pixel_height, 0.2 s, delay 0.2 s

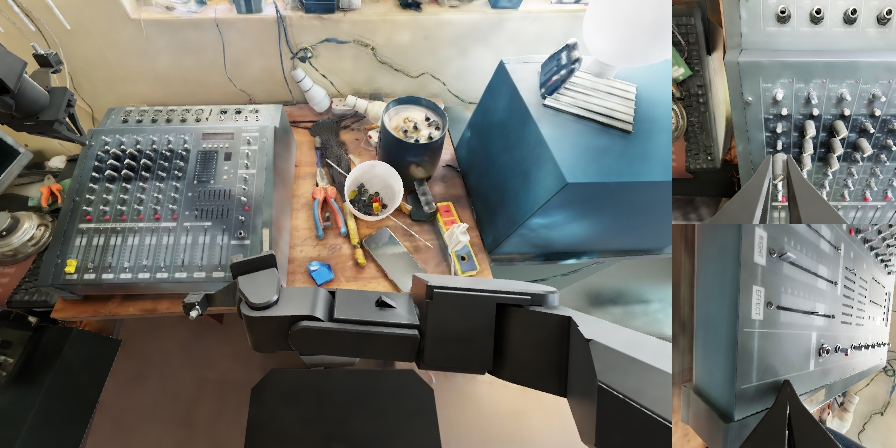R -148 497 209, -36 59 72, -9 -79 61, 0. L -481 402 419, 1 98 19, 100 -1 1, 11. Base. Camera 611, 0 87 50, 100 0 0

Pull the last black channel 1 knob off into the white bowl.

R255266105498500498500 L078135212501500499489 B500500500
